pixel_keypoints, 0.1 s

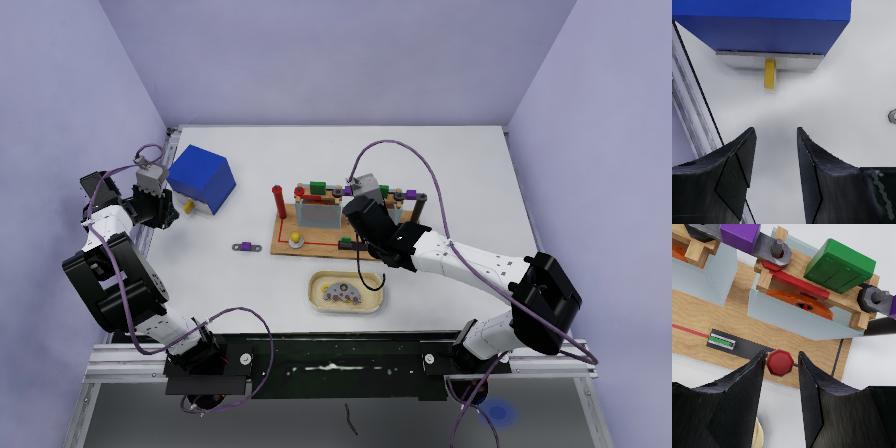R 89 -7 918, -6 -43 90, 95 -31 -8, 27. L -440 -34 978, 26 -30 92, 93 32 -16, 35. Camera 942, 0 -50 -86

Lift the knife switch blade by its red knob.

R553531506530498497545491505 L320514497362499499341490500
